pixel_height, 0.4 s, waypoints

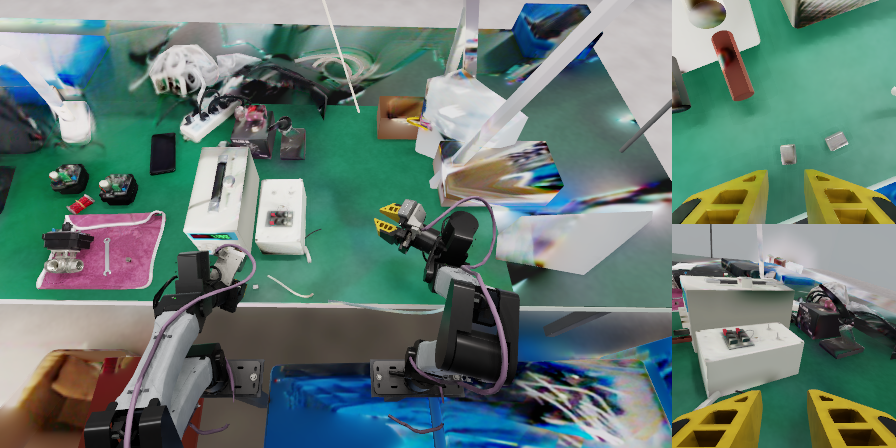R 119 703 432, -85 5 53, 51 -20 84, 24. L -234 848 319, 20 83 52, 94 -1 -35, 19. Camera 895, 2 86 51, 100 -2 0

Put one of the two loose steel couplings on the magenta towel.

R382217191500500500499 L241283019501489500501
